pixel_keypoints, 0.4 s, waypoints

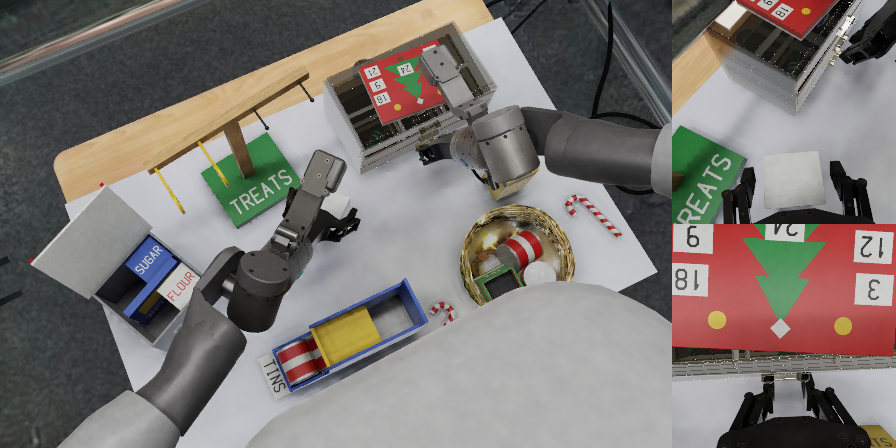R 153 -122 1031, -18 -11 98, 89 -44 12, 26. L -12 -30 967, 31 -42 85, 90 43 -12, 71. Camera 1012, 0 -27 -96

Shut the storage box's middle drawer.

R636389478594397481618379481 L462524500521490500463449500
